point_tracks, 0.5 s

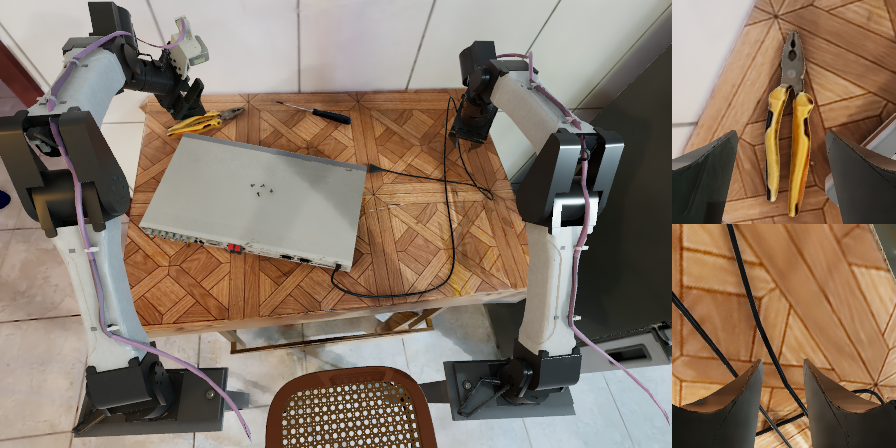R 314 -196 846, 25 12 96, 88 37 -28, 30. L -316 -280 771, 49 -18 85, 55 82 -14, 66. Camera 681, 9 -46 -89
0: (469.9, 124.9, 0.731)
1: (454.2, 141.0, 0.853)
2: (474.3, 147.3, 0.839)
10: (142.1, 90.7, 0.669)
11: (203.7, 113.6, 0.765)
12: (184.9, 83.9, 0.778)

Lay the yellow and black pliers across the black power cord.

0: (492.9, 106.4, 0.656)
1: (473.2, 125.7, 0.778)
2: (495.9, 131.7, 0.763)
10: (149.4, 93.7, 0.701)
11: (208.0, 117.2, 0.795)
12: (189.5, 91.8, 0.815)
